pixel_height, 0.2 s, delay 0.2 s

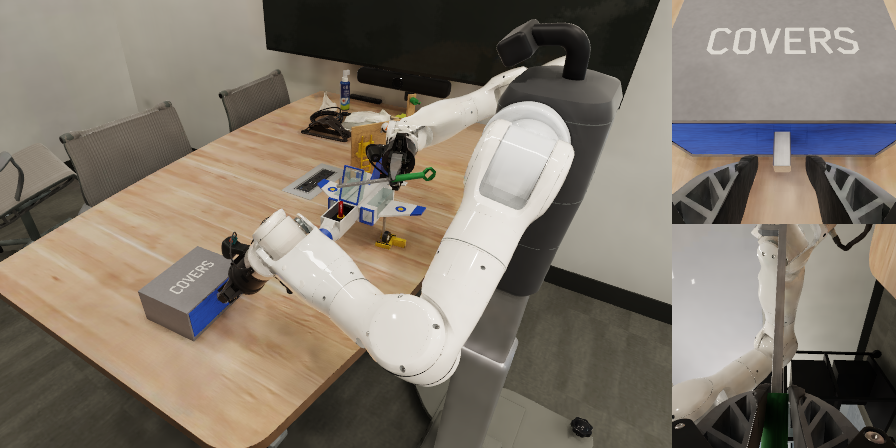R 137 472 880, -24 0 -97, 0 100 0, 14. L -232 666 709, -56 77 31, 47 0 88, 32. Camera 744, 0 56 83, 100 0 0

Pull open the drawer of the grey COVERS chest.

R396179272500500500486 L227296068500500500501
